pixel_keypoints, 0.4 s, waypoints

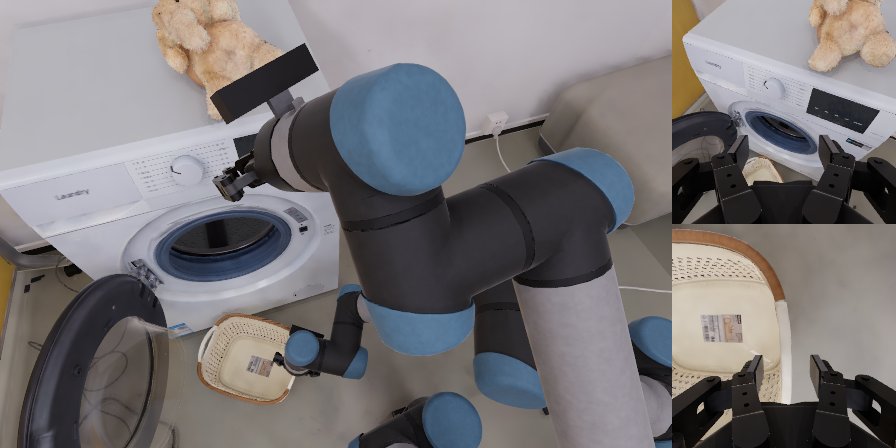R -115 421 1152, -13 49 86, 95 31 -3, 42. L -98 -77 484, -49 -7 87, 73 -58 36, 63. Camera 1371, 0 -53 -85

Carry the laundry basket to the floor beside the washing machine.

R463704502451711502471721502 L459394500446383498394433502
